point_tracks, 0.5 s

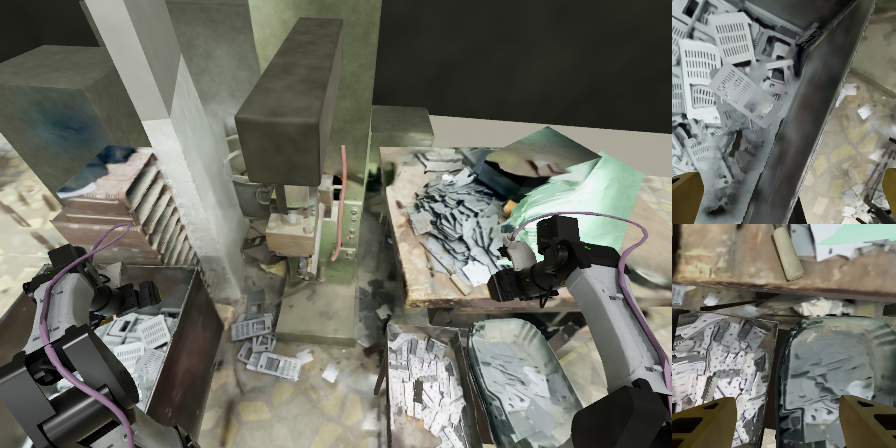R 397 153 718, -4 39 92, 99 -8 8, 52. L -496 206 751, -7 41 91, 91 -35 23, 94. Camera 822, 1 -70 -72
0: (541.0, 278.4, 0.607)
1: (492.5, 291.7, 0.715)
2: (522.1, 288.6, 0.720)
10: (100.7, 299.4, 0.642)
11: (156.0, 299.2, 0.764)
12: (106.1, 318.7, 0.738)

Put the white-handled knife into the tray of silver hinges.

0: (524.6, 269.9, 0.658)
1: (481.3, 286.3, 0.761)
2: (507.5, 281.3, 0.771)
10: (96.2, 307.9, 0.699)
11: (146.2, 304.2, 0.825)
12: (101.1, 330.4, 0.788)
